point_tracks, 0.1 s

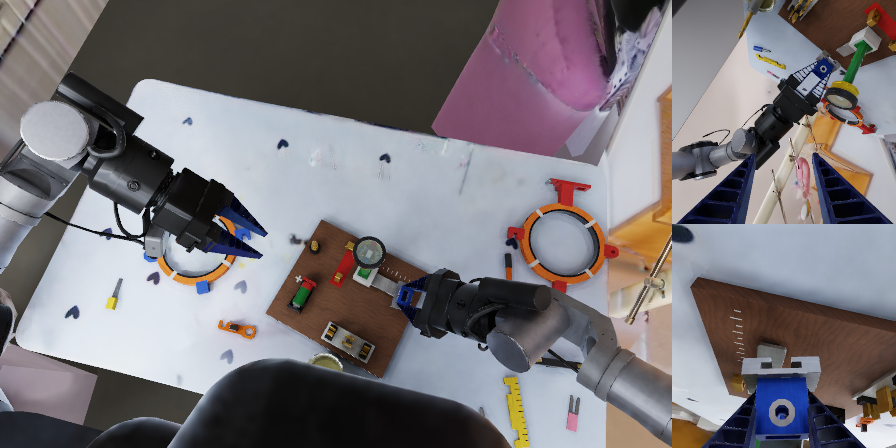R 135 142 851, -43 1 90, -33 93 -17, 34. L -116 29 644, 74 52 42, 3 -65 76, 46. Camera 915, 0 -37 -93
0: (445.7, 306.2, 0.743)
1: (409.3, 283.3, 0.856)
2: (401.0, 309.7, 0.847)
10: (185.7, 199.1, 0.594)
11: (261.4, 228.8, 0.668)
12: (253.9, 259.2, 0.619)

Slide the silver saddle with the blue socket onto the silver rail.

0: (448.8, 304.0, 0.750)
1: (410.0, 291.8, 0.860)
2: (406.4, 301.3, 0.856)
10: (185.7, 199.2, 0.594)
11: (261.4, 228.8, 0.669)
12: (253.8, 259.4, 0.619)
